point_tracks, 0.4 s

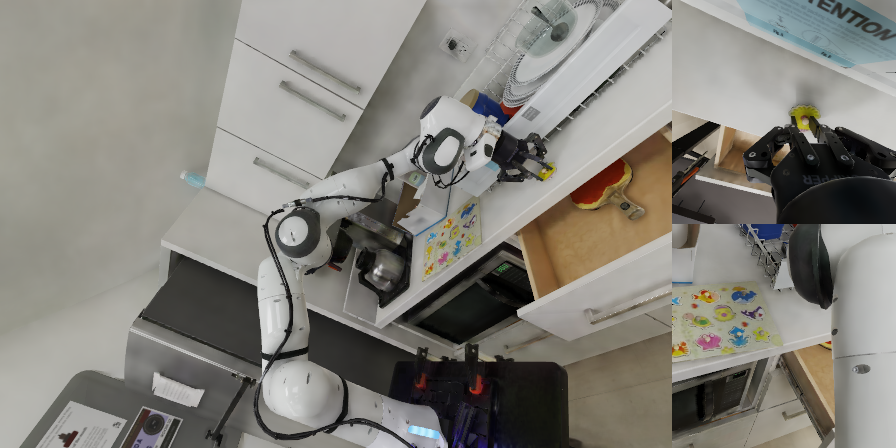R 531 -134 838, 89 43 17, 46 -79 -41, 29. Camera 567, -89 -43 -16
0: (504.8, 150.1, 0.818)
1: (535.3, 179.9, 0.848)
2: (549.0, 163.7, 0.828)

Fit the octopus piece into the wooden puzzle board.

0: (504.6, 150.3, 0.818)
1: (539.1, 175.7, 0.842)
2: (544.7, 169.1, 0.834)
